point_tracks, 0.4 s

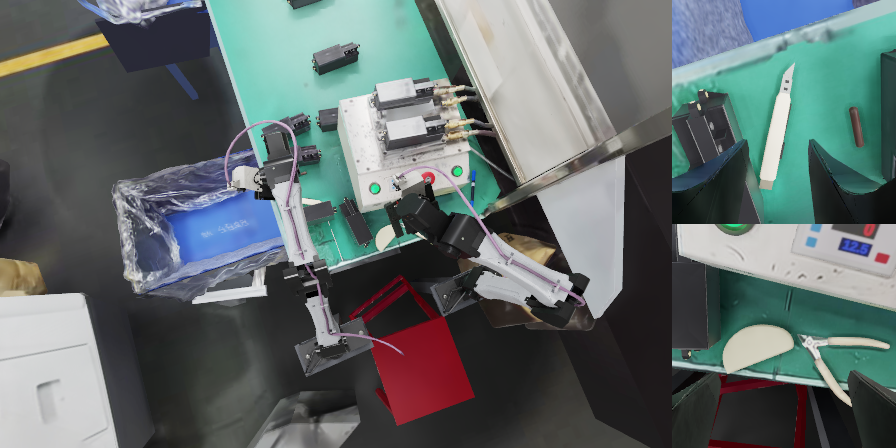R 185 -30 924, -27 -41 87, 89 -46 5, 76. L -167 -97 1009, -44 12 89, -4 -99 11, 36. Camera 1117, 0 -16 -99
0: (427.5, 232.0, 0.819)
1: (389.5, 221.0, 0.921)
2: (420.8, 204.6, 0.926)
10: (292.4, 181.3, 0.903)
11: (278.7, 181.3, 1.013)
12: (279.0, 200.1, 1.006)

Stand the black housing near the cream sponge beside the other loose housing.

0: (406.4, 240.0, 0.856)
1: (372.4, 225.3, 0.956)
2: (403.2, 210.8, 0.959)
10: (289.4, 180.3, 0.903)
11: (278.4, 181.0, 1.016)
12: (276.8, 199.2, 1.007)
